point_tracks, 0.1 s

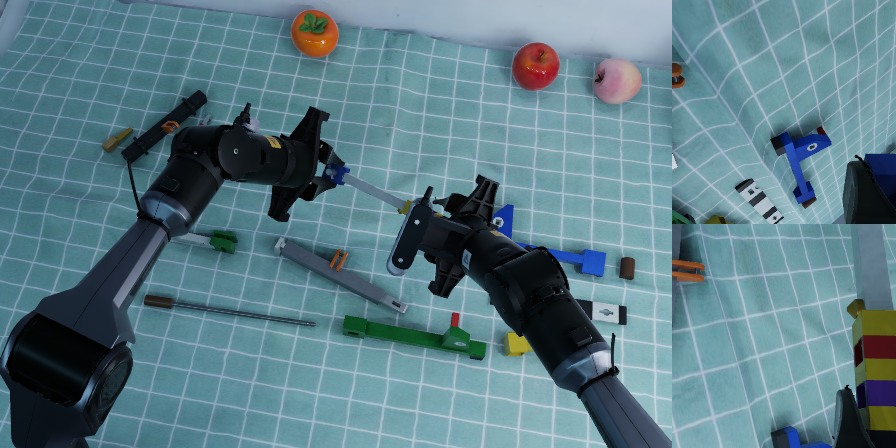R 128 -7 877, -22 -30 93, 37 -91 -21, 33. L -8 -70 934, 56 4 83, 37 -91 -20, 24. Camera 1022, 0 -42 -91
0: (479.6, 251.6, 0.765)
1: (431.5, 238.0, 0.882)
2: (448.9, 198.6, 0.871)
10: (272.2, 160.2, 0.835)
11: (336.3, 155.3, 0.930)
12: (323.9, 186.1, 0.939)

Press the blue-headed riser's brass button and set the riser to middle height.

0: (466.2, 245.3, 0.772)
1: (420.2, 233.2, 0.889)
2: (437.2, 193.4, 0.878)
10: (272.0, 160.1, 0.835)
11: (332.7, 163.6, 0.932)
12: (327.1, 177.7, 0.936)
